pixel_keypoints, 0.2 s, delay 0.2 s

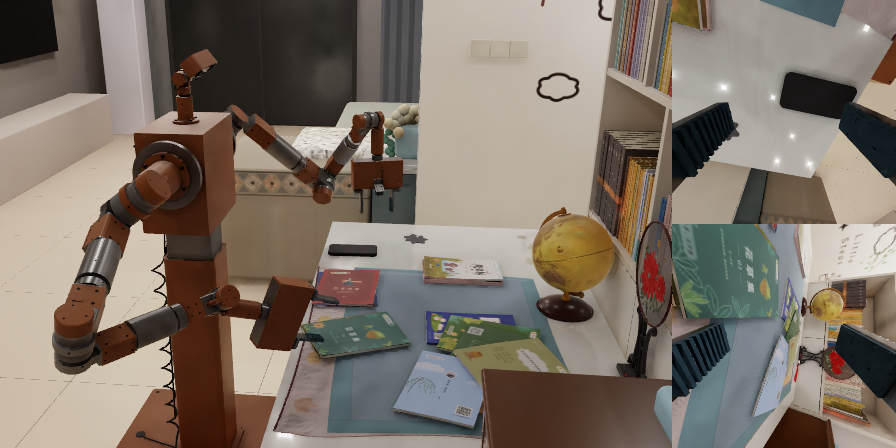R -26 218 1612, 80 18 57, 36 -91 -21, 88. L 130 -52 2253, 1 94 34, -99 6 -14, 88. Base. Head 0 52. Camera 877, 0 -94 -34

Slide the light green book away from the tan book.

R470634489507670489526615475 L541422500525477500556475500
